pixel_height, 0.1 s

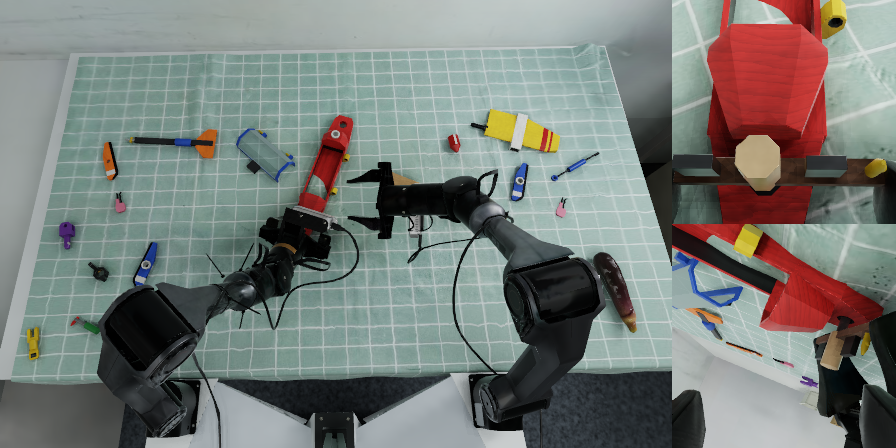R 39 820 363, -79 56 24, 1 41 -91, 65. L -63 894 334, 23 70 68, 95 1 -32, 81. Camera 928, 0 93 36, 100 0 0

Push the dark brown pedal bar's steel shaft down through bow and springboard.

R354200108500500500500 L305228028500500500496
